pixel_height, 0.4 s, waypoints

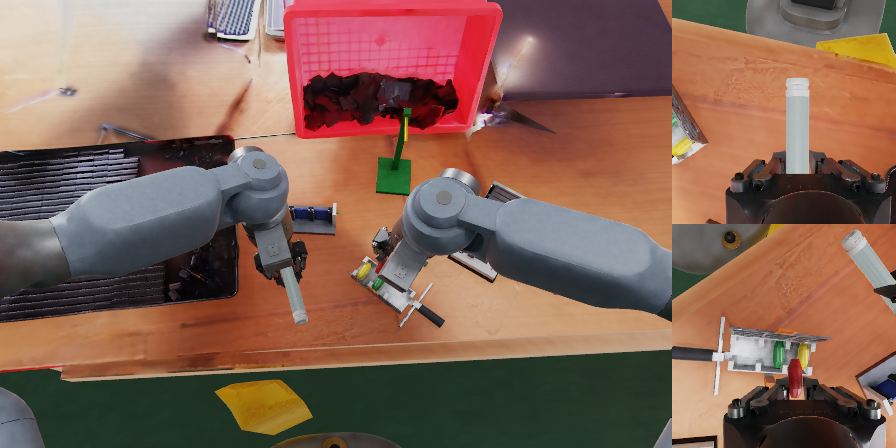R 98 801 302, -13 98 16, -84 -20 51, 15. L -79 849 279, 10 99 -14, -95 5 -30, 25. Camera 901, 1 90 43, 100 -1 0

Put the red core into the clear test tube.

R365247145534493501485 L295284057489466493475
